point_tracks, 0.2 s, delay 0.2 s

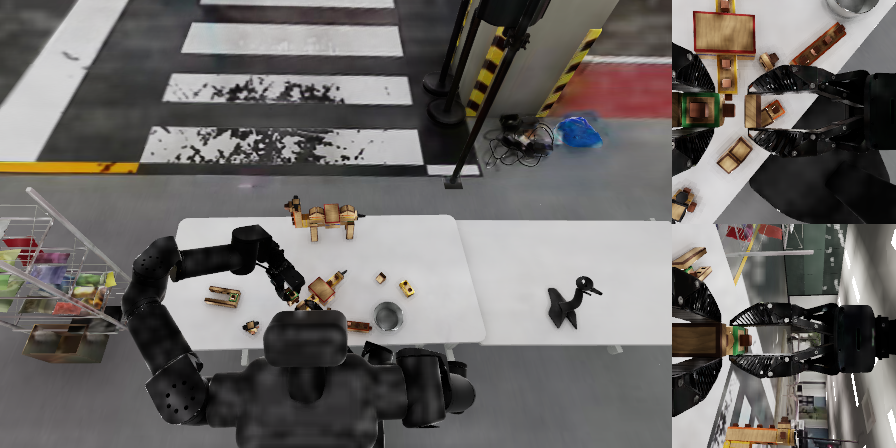R -119 293 1260, -67 -63 39, 74 -56 37, 31. L -157 247 1269, 18 69 70, -74 56 -36, 31. Camera 1429, 2 -53 -85
0: (324.8, 332.8, 1.213)
1: (296.6, 312.1, 1.251)
2: (307.8, 302.7, 1.269)
10: (282.1, 273.8, 1.185)
11: (286.0, 298.5, 1.260)
12: (297.4, 289.3, 1.279)

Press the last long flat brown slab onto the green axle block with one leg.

0: (323.8, 331.0, 1.213)
1: (297.2, 308.9, 1.253)
2: (305.2, 302.2, 1.267)
10: (282.1, 273.9, 1.185)
11: (287.6, 297.2, 1.263)
12: (295.8, 290.6, 1.276)
